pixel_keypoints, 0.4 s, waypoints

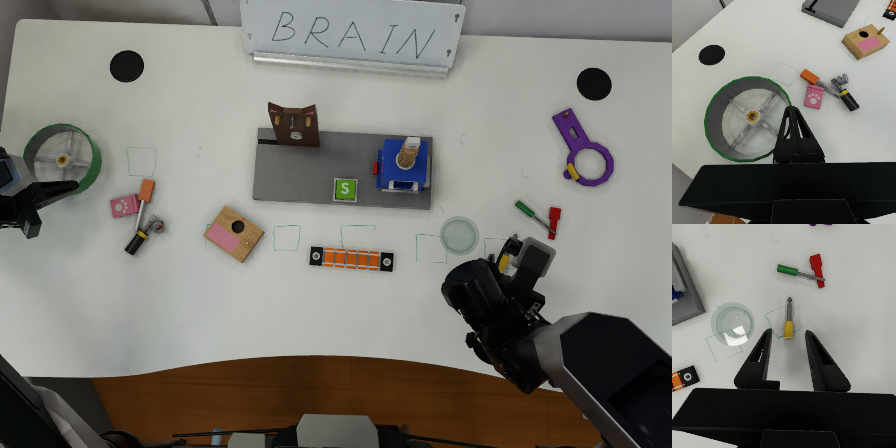R 259 68 902, 30 -44 85, 88 47 -7, 48. L -413 -56 913, 71 -29 64, 49 86 -16, 3. Camera 951, 0 -17 -99

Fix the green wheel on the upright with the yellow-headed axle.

R663633502647550503690584502 L152478500238453500233439500
